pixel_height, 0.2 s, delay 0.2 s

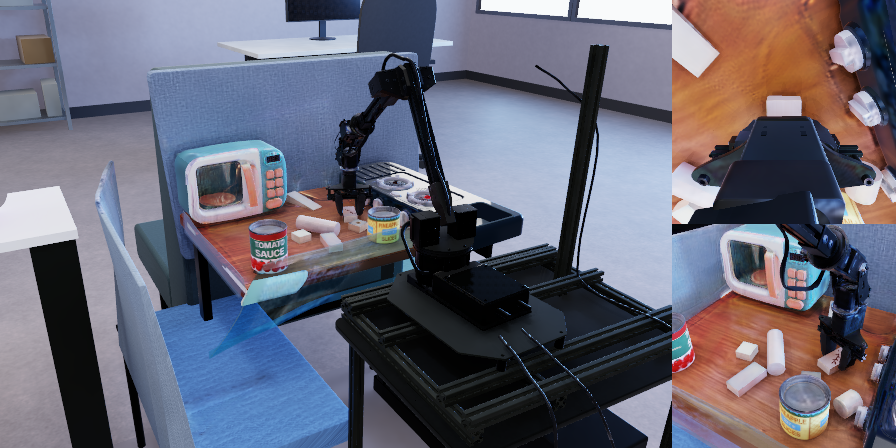R 29 485 1239, -1 100 1, 99 1 11, 29. Camera 503, 0 39 92, 100 0 0

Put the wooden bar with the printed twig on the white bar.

R348195058500495500471
